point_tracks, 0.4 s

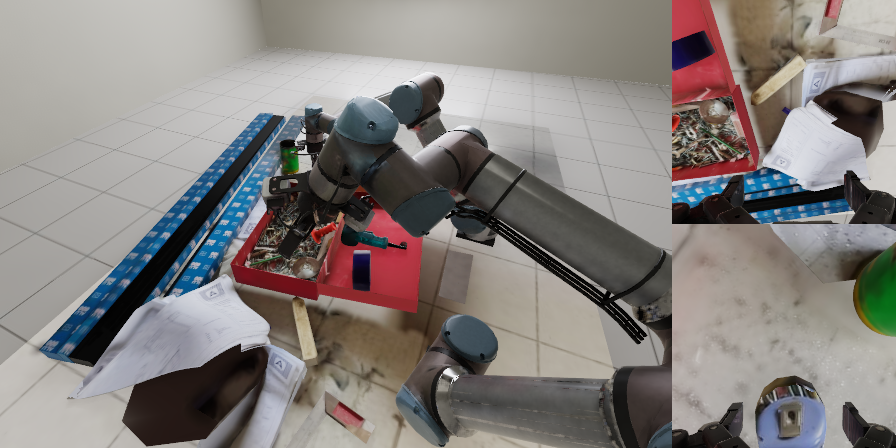R -94 -242 1543, 0 75 66, -22 -65 73, 87. L -81 32 647, -42 54 73, -40 61 -68, 88. Camera 872, 0 -75 -66
0: (315.2, 150.2, 1.463)
1: (318.3, 179.1, 1.504)
2: (314.4, 167.2, 1.582)
10: (317.8, 205.0, 0.560)
11: (281.3, 258.7, 0.611)
12: (307.6, 223.8, 0.684)

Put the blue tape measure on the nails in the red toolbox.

0: (315.4, 152.0, 1.468)
1: (318.6, 180.8, 1.508)
2: (314.6, 168.8, 1.587)
10: (317.7, 204.9, 0.560)
11: (281.3, 258.7, 0.611)
12: (307.6, 223.8, 0.684)
